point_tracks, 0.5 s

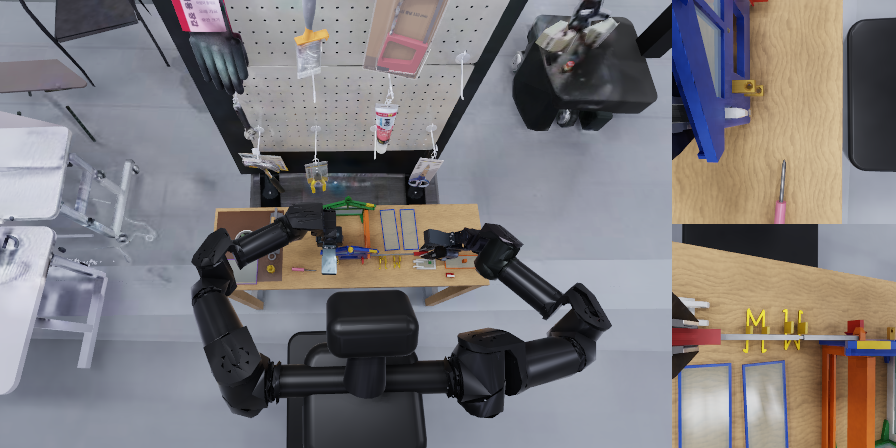R 305 99 1235, -48 29 83, -3 -95 31, 13. L -20 72 1239, 0 32 95, -100 3 -1, 12. Camera 1354, 0 -32 -95
0: (451.4, 244.5, 1.136)
1: (425.6, 257.5, 1.230)
2: (424.6, 248.1, 1.241)
10: (329.4, 234.8, 1.125)
11: (325.4, 245.1, 1.239)
12: (334.8, 244.9, 1.239)

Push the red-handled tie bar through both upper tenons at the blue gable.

0: (448.3, 244.8, 1.137)
1: (422.6, 256.1, 1.233)
2: (422.0, 250.4, 1.239)
10: (329.4, 234.9, 1.126)
11: (327.2, 245.2, 1.239)
12: (333.0, 245.0, 1.239)
